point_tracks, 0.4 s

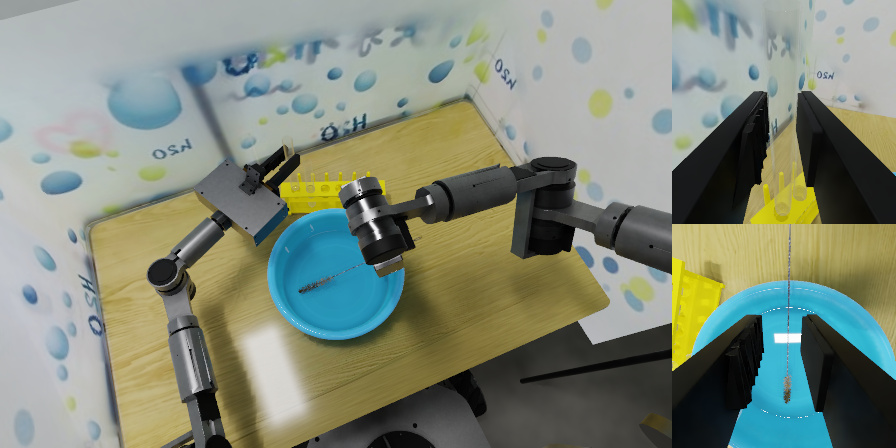R 79 37 792, 17 25 95, 36 89 -29, 27. L -89 -121 793, 63 -68 37, 78 58 -25, 19. Camera 891, 0 -41 -91
0: (372.9, 228.5, 0.677)
1: (373.6, 232.6, 0.799)
2: (383.3, 255.4, 0.785)
10: (242.0, 201.6, 0.749)
11: (295.8, 164.3, 0.788)
12: (280.1, 153.0, 0.798)

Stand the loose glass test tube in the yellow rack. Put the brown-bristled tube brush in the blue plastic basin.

0: (372.9, 228.5, 0.677)
1: (373.7, 232.8, 0.799)
2: (383.3, 255.2, 0.785)
10: (241.9, 201.7, 0.751)
11: (295.0, 164.3, 0.792)
12: (280.5, 153.8, 0.801)
